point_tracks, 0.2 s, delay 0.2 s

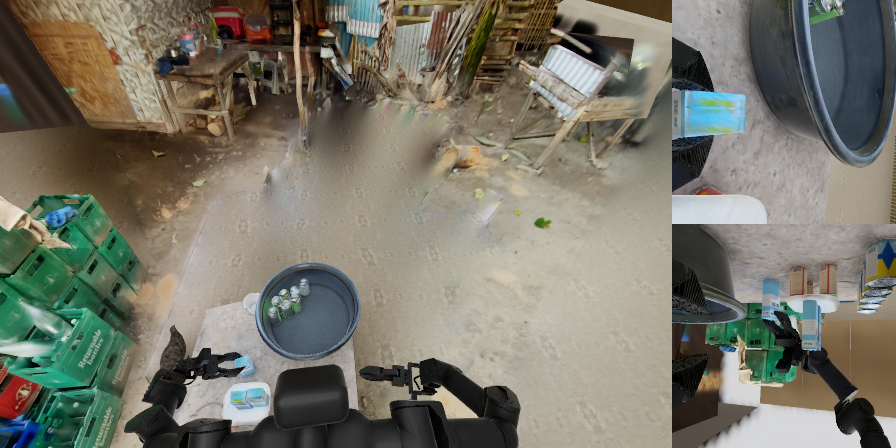R 99 580 1112, -99 -2 15, -10 -68 -73, 37. L -411 615 1257, 78 19 60, 33 69 -65, 34. Camera 1442, -1 -68 -73
0: (392.6, 375.5, 1.094)
1: (361.5, 374.7, 1.133)
2: (361.0, 370.3, 1.091)
10: (214.7, 366.4, 1.185)
11: (243.6, 369.6, 1.239)
12: (242.1, 357.3, 1.274)

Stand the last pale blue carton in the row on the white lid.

0: (392.6, 375.6, 1.094)
1: (361.5, 374.8, 1.133)
2: (361.0, 370.3, 1.091)
10: (214.3, 366.8, 1.184)
11: (242.8, 366.0, 1.249)
12: (242.2, 361.5, 1.262)
